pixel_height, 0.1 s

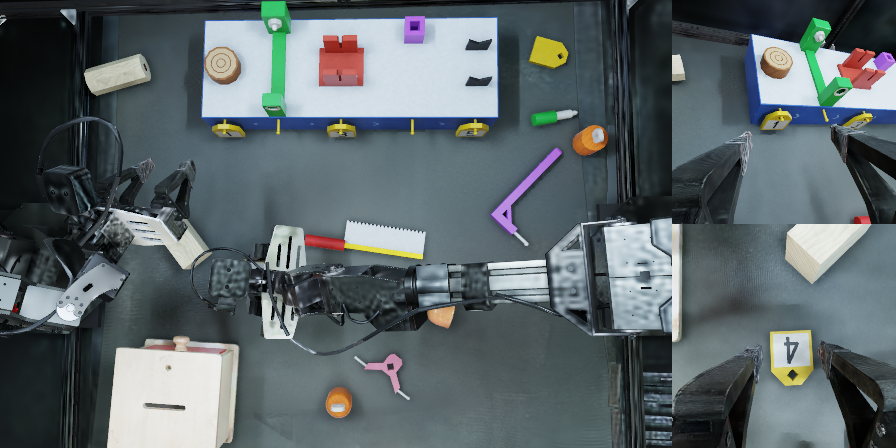R -173 813 -11, -64 77 6, 9 0 100, 42. L -263 700 135, 30 46 83, 92 -37 -12, 61. Camera 868, -6 99 8, 100 6 0

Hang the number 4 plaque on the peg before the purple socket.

R253277055511487497519 L168167168500500500501
